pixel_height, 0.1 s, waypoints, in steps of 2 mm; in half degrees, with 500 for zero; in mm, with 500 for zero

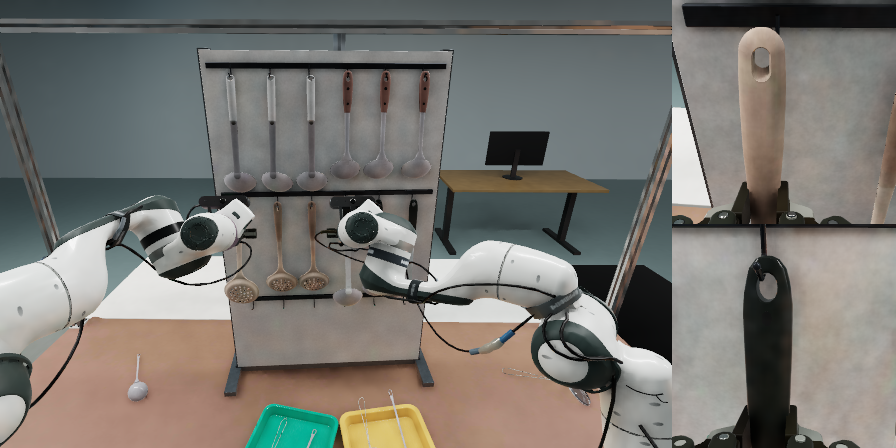R 37 468 1050, -6 43 90, 100 0 6, 24. L -283 446 992, -4 41 91, 100 0 5, 20. Camera 1057, 0 38 92, 100 0 0

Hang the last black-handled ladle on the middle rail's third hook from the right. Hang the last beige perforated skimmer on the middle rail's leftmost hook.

R346235290501501499476 L242233303498499499480
